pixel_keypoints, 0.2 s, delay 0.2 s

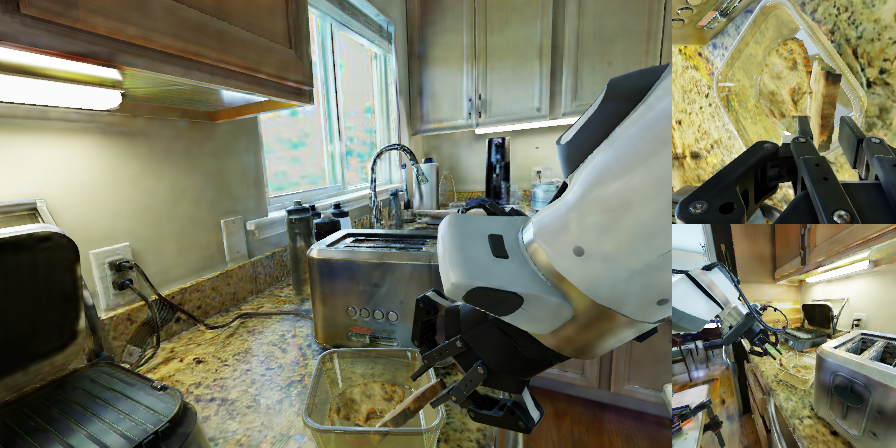R 101 169 349, -29 69 67, 55 69 -47, 27. Camera 341, -8 -98 -17

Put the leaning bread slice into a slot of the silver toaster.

R645679557570725538596780546
